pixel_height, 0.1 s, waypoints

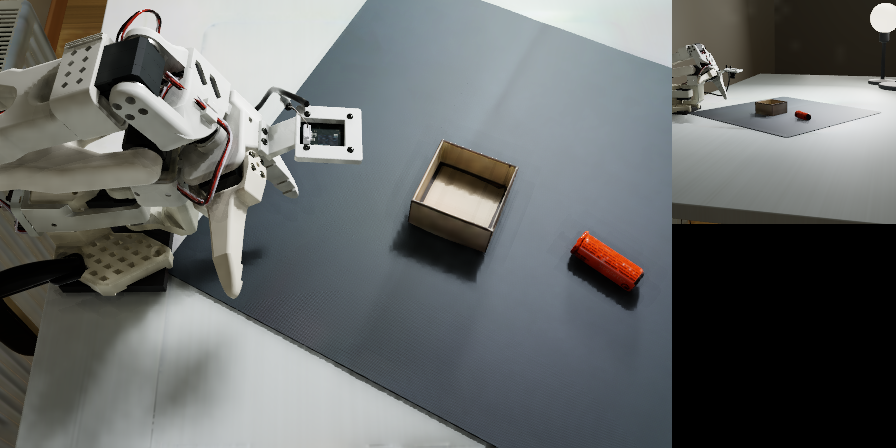R -37 427 273, 50 87 1, -3 0 100, 114. Camera 476, 0 85 52, 100 0 0

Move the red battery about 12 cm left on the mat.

R293210049500500500487
